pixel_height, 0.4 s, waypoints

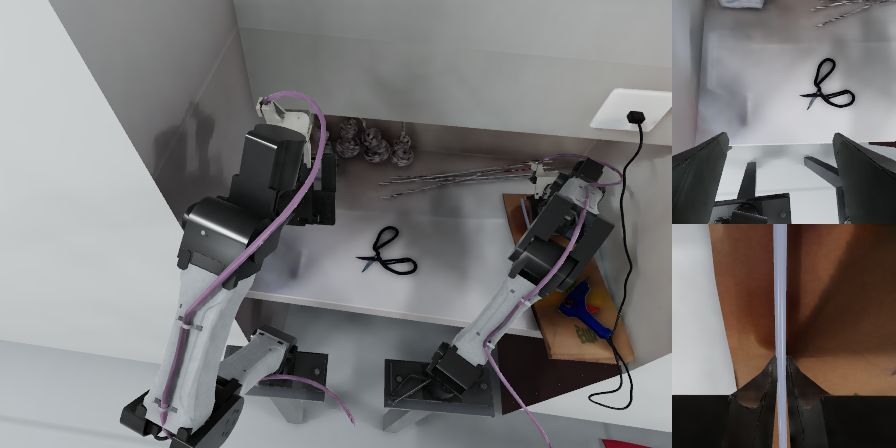R 520 858 517, 8 94 33, 100 -7 -4, 6. L -41 518 378, 21 57 79, 98 -13 -16, 79. Camera 896, 2 84 54, 100 -2 0

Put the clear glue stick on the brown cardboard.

R533235038500500500494 L280189403507494510506
